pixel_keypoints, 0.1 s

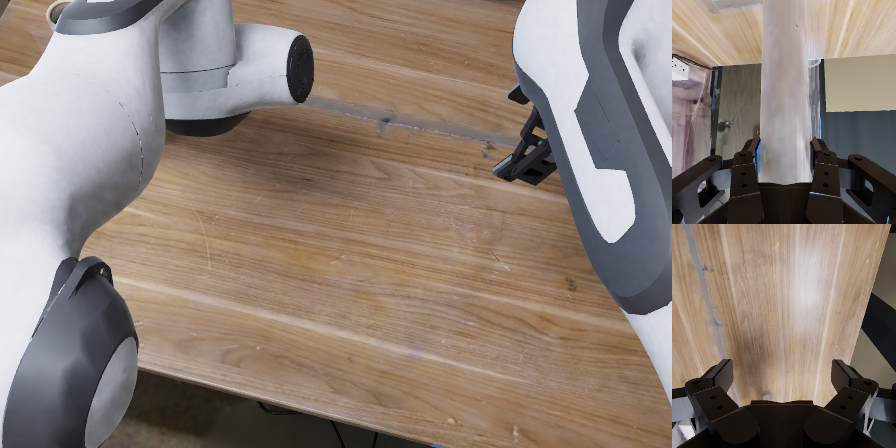R 177 -91 783, -34 31 89, -25 88 -40, 85. L -309 -213 972, -84 -16 52, -39 84 -37, 38. Camera 1042, 0 -41 -91

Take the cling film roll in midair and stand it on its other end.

R748281500681305499666429501 L324257507253258513260241499
